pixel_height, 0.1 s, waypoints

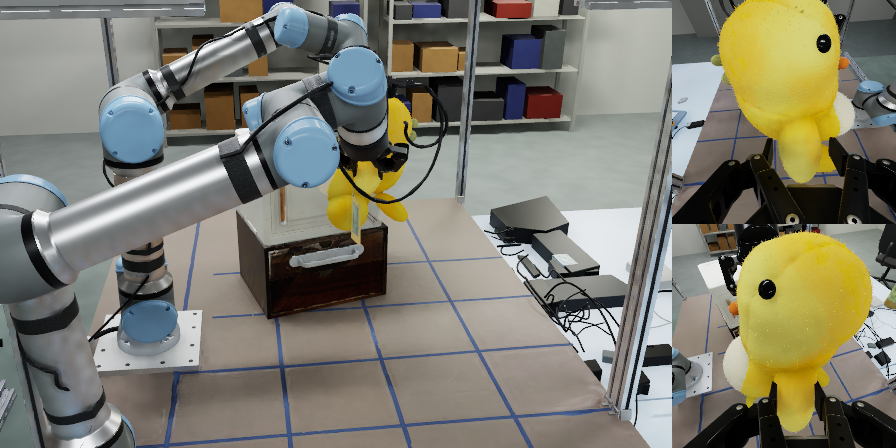R 55 411 1135, 10 70 71, 99 2 -15, 40. L 47 413 1274, 5 57 -82, -100 1 -6, 66. Camera 988, 0 41 91, 100 0 0

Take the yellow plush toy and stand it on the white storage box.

R368171577500500500463 L361149572500500500449
